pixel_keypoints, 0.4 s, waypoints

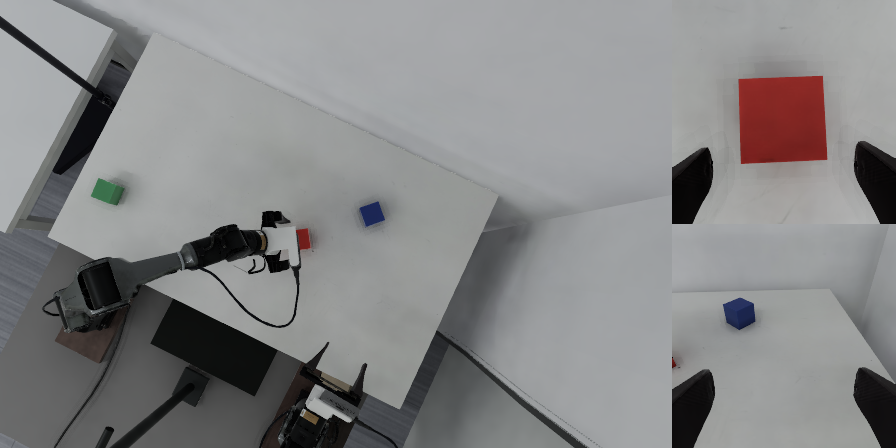R 18 300 1152, 48 -83 30, 87 49 -4, 89. L -122 43 1275, 44 1 90, 14 99 -8, 89. Camera 1325, -1 -7 -100

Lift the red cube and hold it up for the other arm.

L430527520461558518455494518
